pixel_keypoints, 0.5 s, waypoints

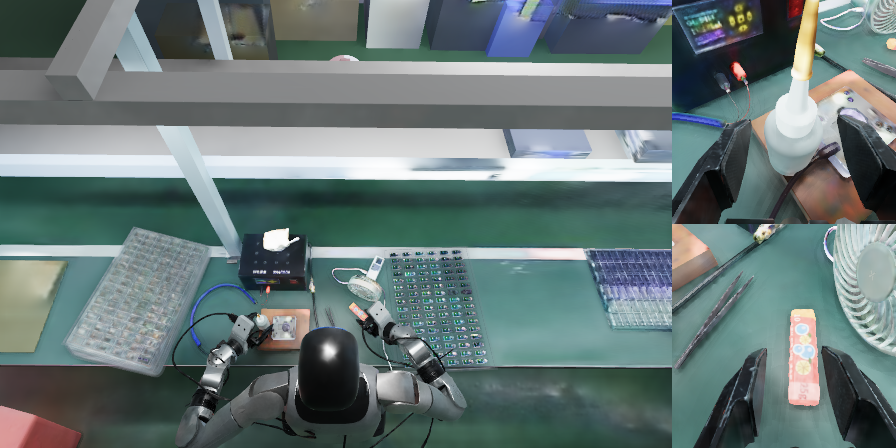R 82 284 1169, -65 -19 74, 68 -59 44, 36. L -217 286 1119, 52 -44 73, 82 49 -29, 57. Camera 1186, 1 -50 -87

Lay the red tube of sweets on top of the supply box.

R557659499521646497534624500 L398685499438656499416632501
